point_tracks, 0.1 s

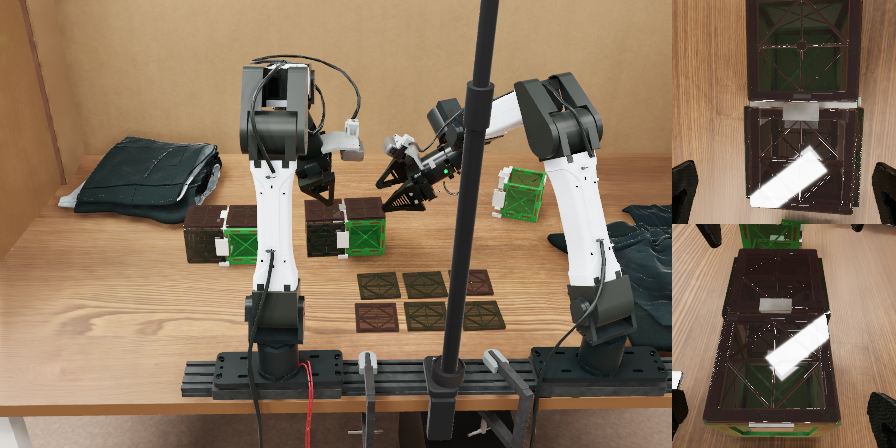R 96 -56 1460, -84 48 24, -7 -55 83, 91. L -18 -74 1439, 34 71 62, 7 64 -77, 91. Camera 862, 0 -84 -54
0: (439.2, 164.6, 1.431)
1: (388.9, 210.4, 1.413)
2: (381.6, 180.8, 1.506)
10: (303.7, 137.1, 1.365)
11: (328.3, 203.5, 1.397)
12: (324.7, 169.0, 1.482)

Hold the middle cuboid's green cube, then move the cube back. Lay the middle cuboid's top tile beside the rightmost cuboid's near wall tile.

0: (438.7, 173.0, 1.442)
1: (389.4, 219.0, 1.422)
2: (382.1, 191.0, 1.517)
10: (302.2, 141.1, 1.369)
11: (327.3, 207.5, 1.398)
12: (323.7, 173.5, 1.485)
